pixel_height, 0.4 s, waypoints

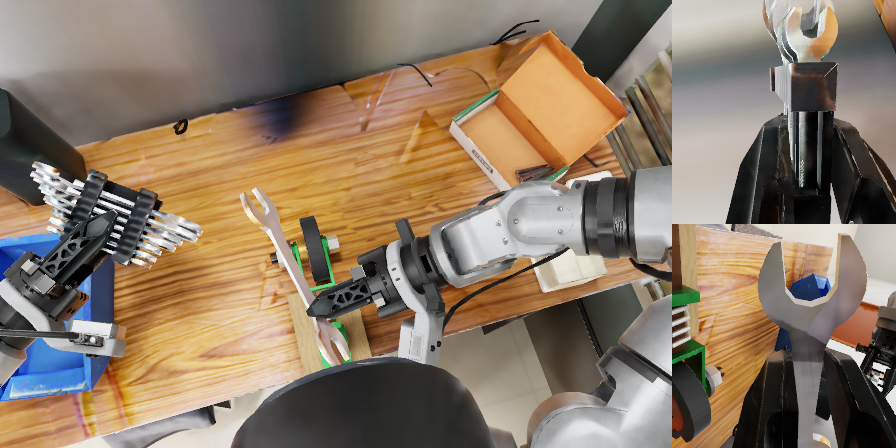R -14 545 93, -82 51 -25, -44 -85 -29, 17. L -213 493 163, 62 3 79, -14 99 7, 19. Camera 698, 0 95 31, 100 0 0

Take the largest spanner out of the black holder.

R307308136506505481483 L102221211502498501481
